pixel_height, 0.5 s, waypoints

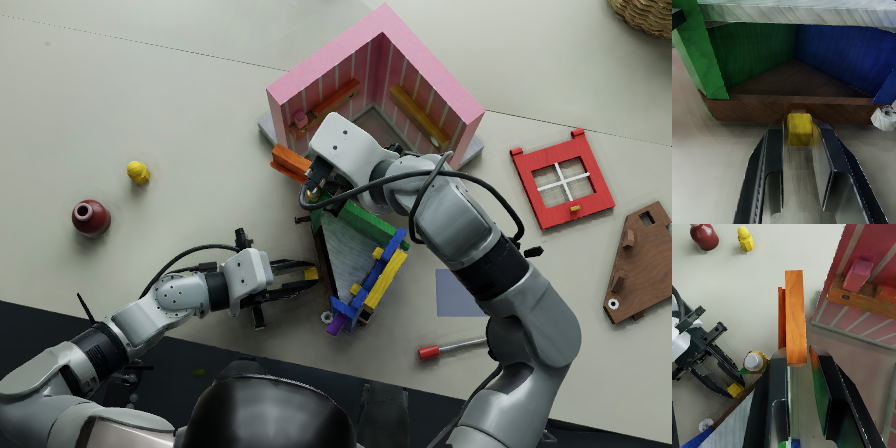R -13 785 263, -61 72 34, 52 3 85, 13. L -34 910 171, 94 26 23, 24 -2 -97, 16. Camera 936, 0 97 25, 100 0 0

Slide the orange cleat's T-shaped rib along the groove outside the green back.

R334181152502501500487 L310275026500500500484
